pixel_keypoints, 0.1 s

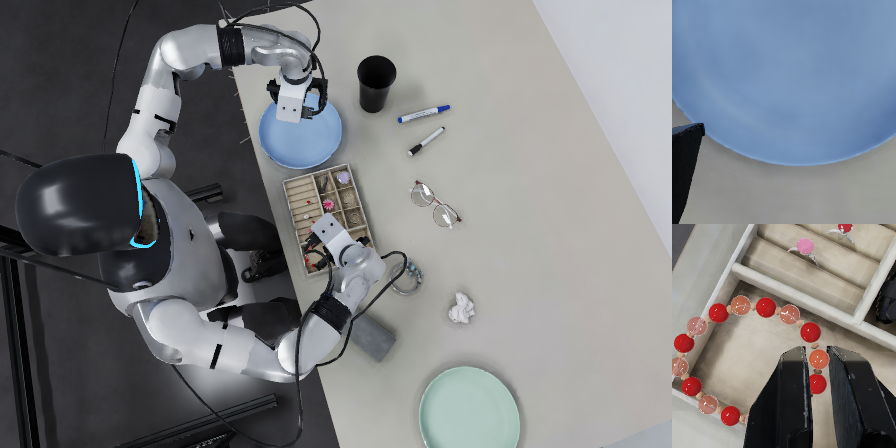R -15 45 882, -40 -15 90, 73 -65 21, 8. L -76 -253 897, -1 26 97, -99 -16 3, 83. Camera 913, 0 -26 -97

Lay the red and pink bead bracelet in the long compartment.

R520551498490535497497525495 L460271500439317500489328500
